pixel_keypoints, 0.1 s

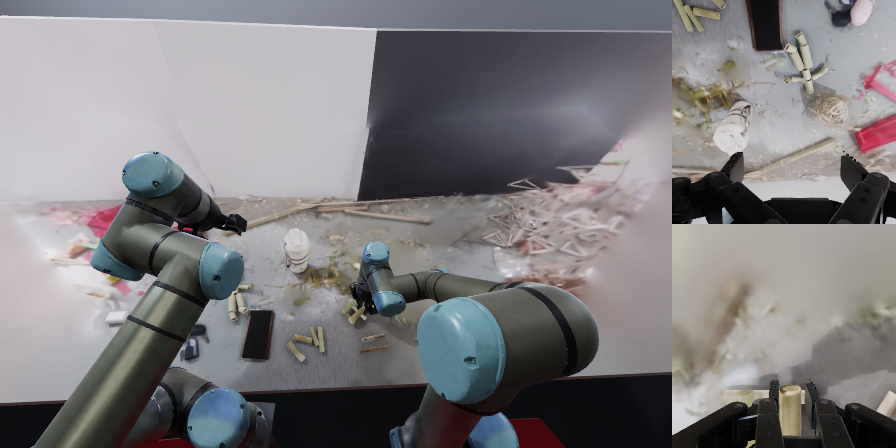R 96 301 1014, -5 71 70, 67 54 -50, 26. L -291 16 736, -2 30 95, -100 -7 0, 88. Camera 962, 3 -70 -71

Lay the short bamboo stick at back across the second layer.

R533596477523616483535633476
